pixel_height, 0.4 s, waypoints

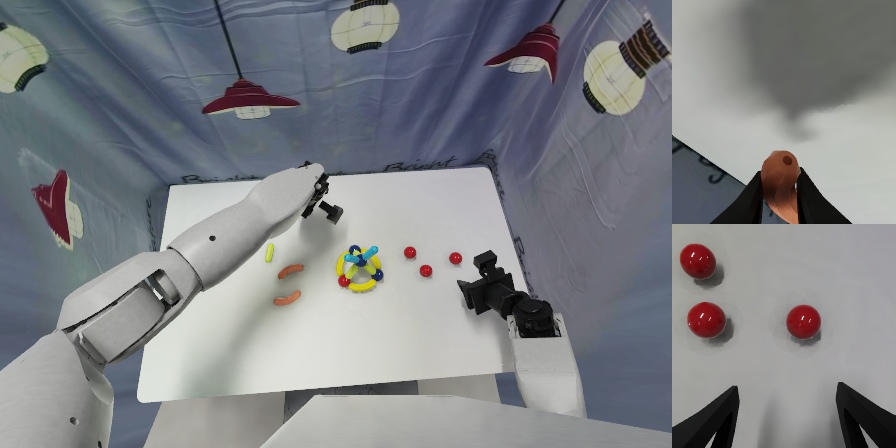R 340 814 220, -19 77 61, 92 -8 38, 60. L -92 824 437, -18 96 23, -52 11 -85, 20. Base. Head 0 66. Camera 897, 0 91 41, 100 0 0

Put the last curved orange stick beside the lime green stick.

R471279083500500500501 L255233060500461500494 B500500500
